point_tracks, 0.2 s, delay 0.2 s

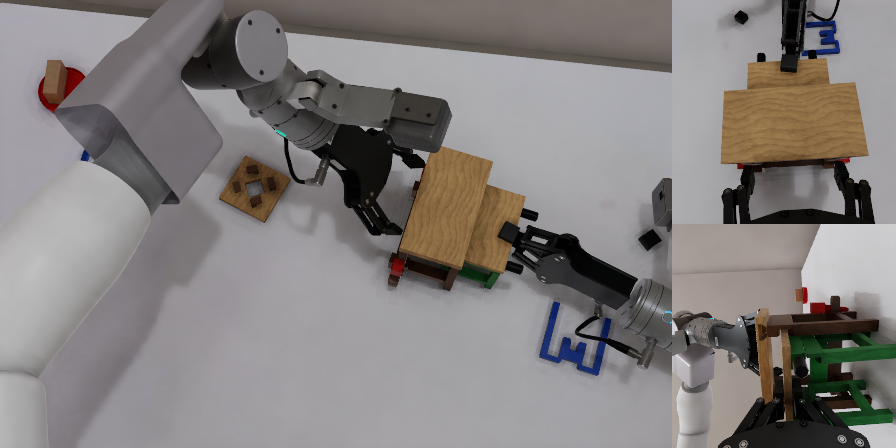R 179 10 949, -88 -45 16, -1 33 94, 7. L 70 -31 948, 61 45 66, -32 89 -32, 72. Camera 993, 0 -34 -94
0: (612.0, 286.9, 0.931)
1: (508.7, 229.6, 0.936)
2: (504.0, 237.9, 0.962)
10: (332.7, 136.2, 0.869)
11: (389.3, 234.1, 0.933)
12: (415.0, 156.6, 0.963)

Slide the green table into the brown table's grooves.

0: (584.4, 278.5, 0.933)
1: (480.9, 222.9, 0.942)
2: (477.9, 229.2, 0.961)
10: (332.6, 136.4, 0.869)
11: (389.1, 234.5, 0.933)
12: (414.9, 156.8, 0.963)
